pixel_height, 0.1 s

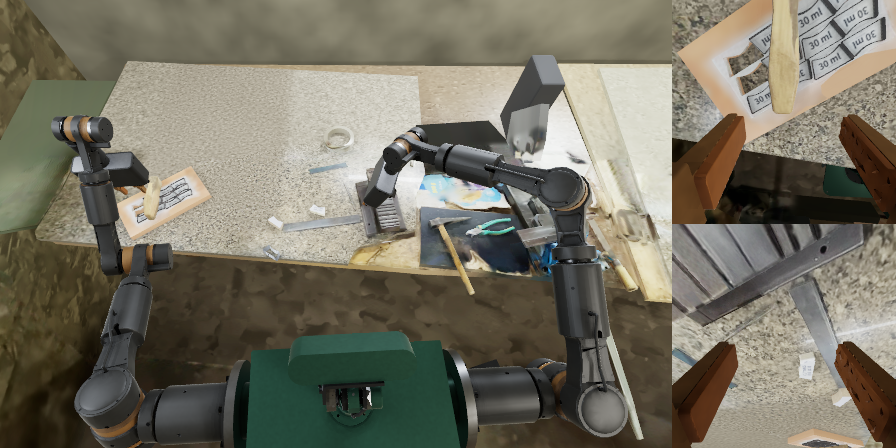R 93 878 576, -29 95 10, -32 0 -95, 45. L -561 844 570, 0 99 13, 100 -1 10, 44. Camera 996, 0 88 48, 100 0 0

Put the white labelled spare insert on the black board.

R345194111500500500499 L134190152500500500501
